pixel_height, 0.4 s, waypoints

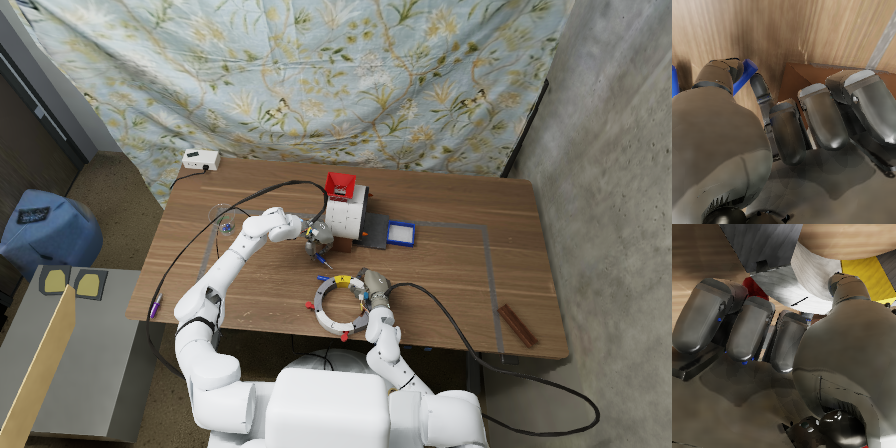R 81 1294 584, -43 86 26, -51 1 -86, 21, tips -34 -156 233, -32 -188 233, -9 -152 134, 12 -153 130, 32 -157 124. L -50 1270 679, -23 97 -6, 68 20 70, 10, tips -49 158 224, -50 178 225, -23 155 127, -2 156 126, 18 164 119. Camera 1329, 1 84 54, 100 -1 0

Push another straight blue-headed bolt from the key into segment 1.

R355283035500500500479t500500500i500500500m500500500 L318255057500500500490t500500500m500500500
